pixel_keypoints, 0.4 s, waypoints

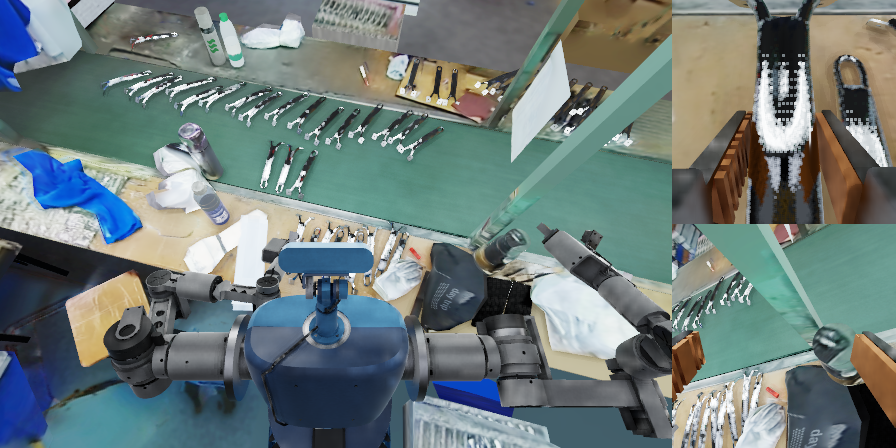R 474 28 718, 0 -47 88, 84 48 26, 68. L -128 53 1100, 15 -34 93, 97 21 -8, 26. Camera 1078, 0 -40 -92

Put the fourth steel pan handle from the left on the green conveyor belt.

R754568500703505500730533500 L452537485467515487458513486
